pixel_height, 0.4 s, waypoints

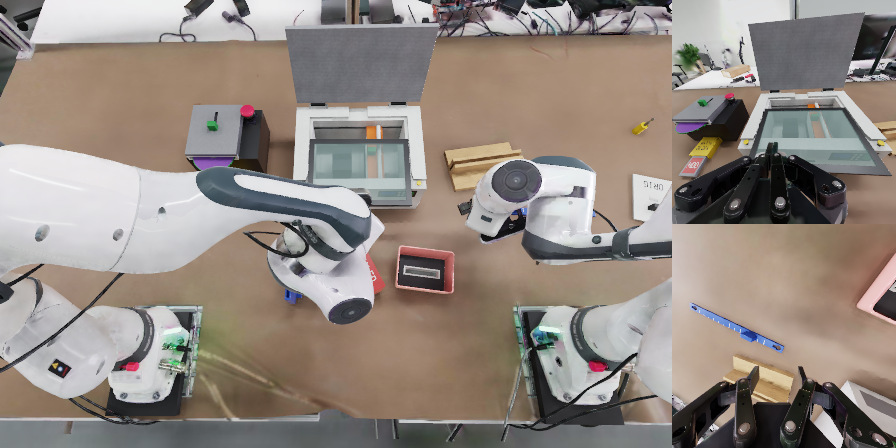R 358 830 337, 23 94 27, -91 30 -28, 61. L -27 733 325, -11 56 82, 99 9 7, 1. Camera 938, -2 95 32, 100 2 0

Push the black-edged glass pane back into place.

R503200100487521516501 L350212177517505495499
